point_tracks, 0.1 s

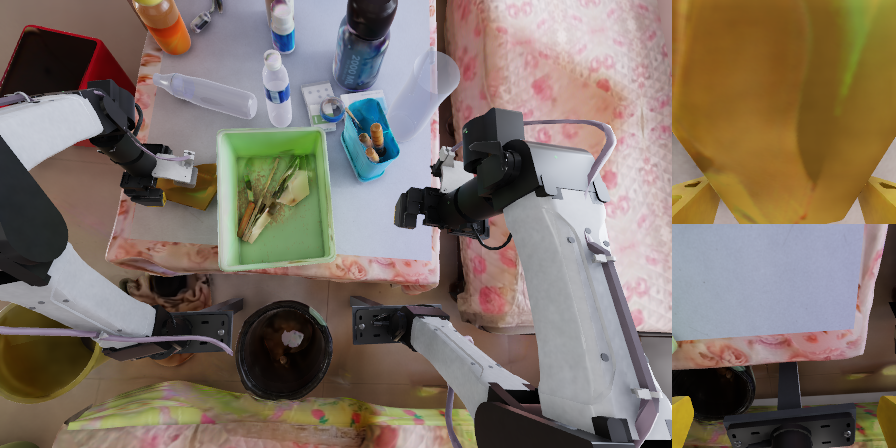R 177 -4 508, -12 20 97, 99 14 9, 94. L -402 -93 631, -9 31 94, 1 95 -31, 70. Camera 1140, 12 -18 -98
0: (467.6, 204.7, 0.391)
1: (400.7, 217.6, 0.502)
2: (458.3, 226.3, 0.513)
10: (132.2, 155.8, 0.517)
11: (160.3, 202.0, 0.616)
12: (167.6, 167.1, 0.645)

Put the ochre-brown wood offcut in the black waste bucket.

0: (467.6, 204.8, 0.391)
1: (400.6, 217.6, 0.502)
2: (458.4, 226.3, 0.513)
10: (75.8, 131.0, 0.411)
11: (124.2, 175.2, 0.524)
12: (128.0, 151.5, 0.533)
